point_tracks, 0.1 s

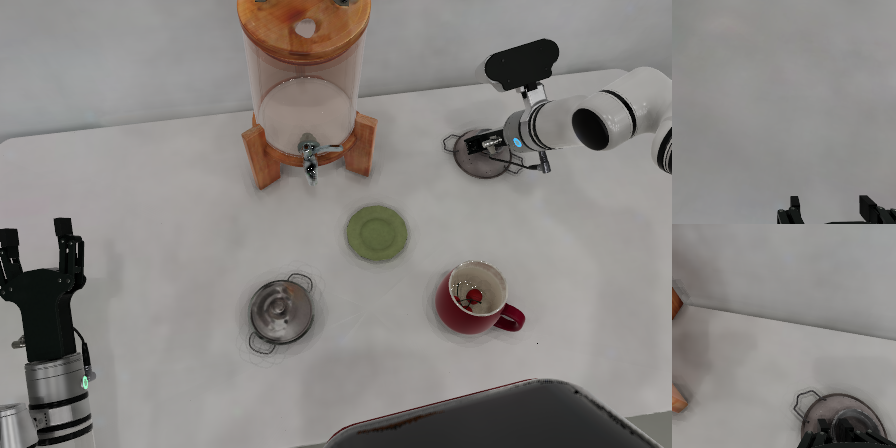R 226 -131 866, -17 -5 98, 93 -32 15, 14. L -330 12 598, -16 -98 6, 97 -17 -18, 62. Camera 772, 0 -43 -90
0: (515.3, 133.3, 0.748)
1: (468.2, 145.0, 0.863)
2: (487.4, 138.6, 0.868)
10: (50.7, 344.2, 0.590)
11: (68.9, 228.9, 0.590)
12: (4.4, 241.5, 0.605)

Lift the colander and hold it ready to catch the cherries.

0: (515.3, 133.3, 0.748)
1: (467.7, 145.2, 0.863)
2: (487.9, 138.4, 0.868)
